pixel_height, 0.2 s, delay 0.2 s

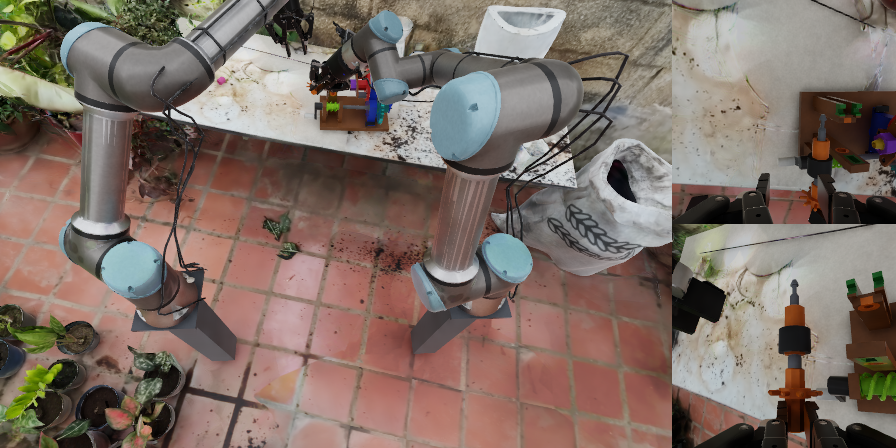R -42 769 899, -56 79 25, 82 57 2, 17. L -99 707 980, 18 97 -18, 98 -18 3, 43. Camera 944, 2 87 50, 100 -2 0

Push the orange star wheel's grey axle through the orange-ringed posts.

R315089172499500500483 L298052235500500500499
